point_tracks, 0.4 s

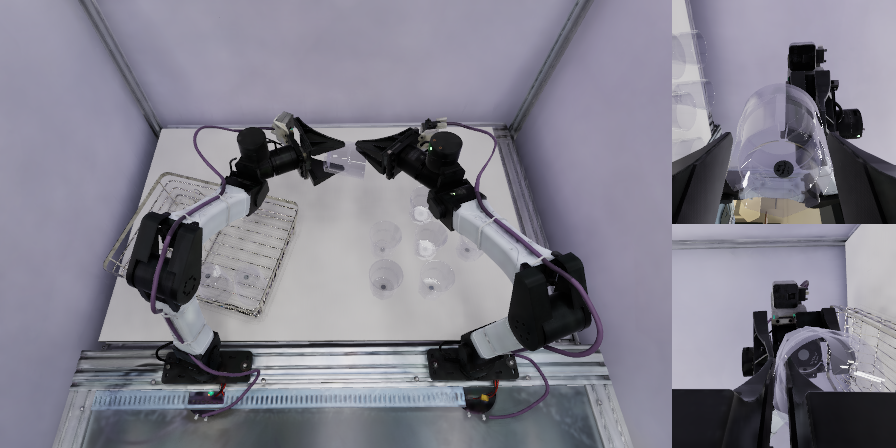R 58 -169 836, -69 -57 44, 6 56 83, 9. L 4 -152 866, 91 -35 22, 1 -51 -86, 75. Camera 960, -1 -51 -86
0: (406.1, 174.0, 0.783)
1: (362.9, 140.0, 0.824)
2: (363.0, 149.8, 0.848)
10: (286.8, 172.6, 0.840)
11: (338.0, 140.5, 0.825)
12: (337.3, 168.7, 0.907)

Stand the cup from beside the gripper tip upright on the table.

0: (411.0, 172.0, 0.786)
1: (368.7, 138.6, 0.830)
2: (368.7, 145.2, 0.847)
10: (280.7, 170.7, 0.845)
11: (330.4, 134.5, 0.828)
12: (330.3, 167.9, 0.922)
